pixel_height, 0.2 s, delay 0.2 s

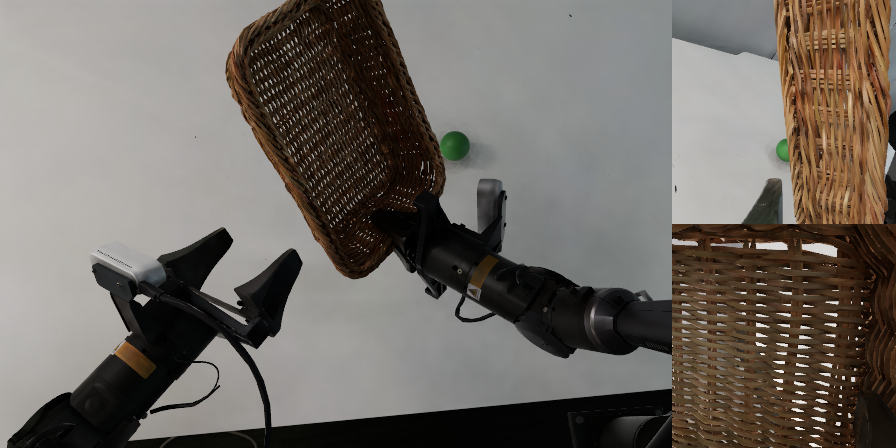R 59 693 199, -72 42 55, 18 88 -44, 11. L -83 567 133, 59 24 77, 72 -59 -36, 99. Camera 834, 0 96 27, 100 0 0

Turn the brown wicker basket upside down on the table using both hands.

R383219156505498504489 L253251270501500498500
